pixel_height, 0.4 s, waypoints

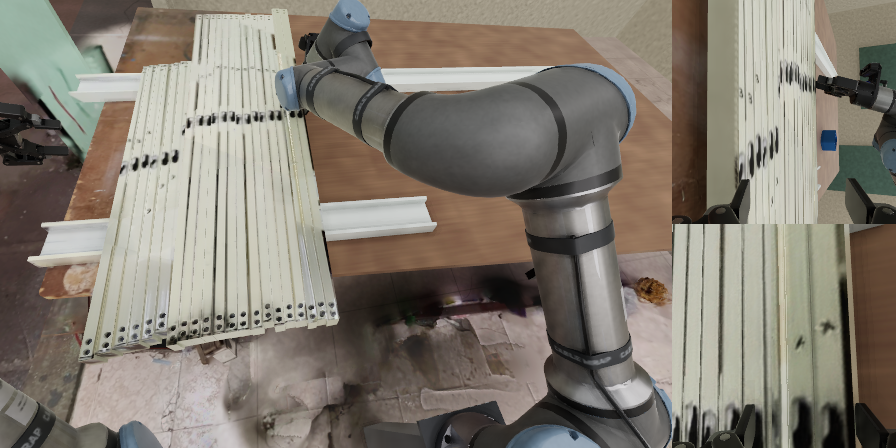R -62 570 739, -40 89 20, 91 38 14, 70. L -511 490 478, 87 33 37, 34 -94 5, 70. Camera 657, 9 84 53, 99 -10 0

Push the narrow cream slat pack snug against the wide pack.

R296104102500499500499 L060139167500500500501
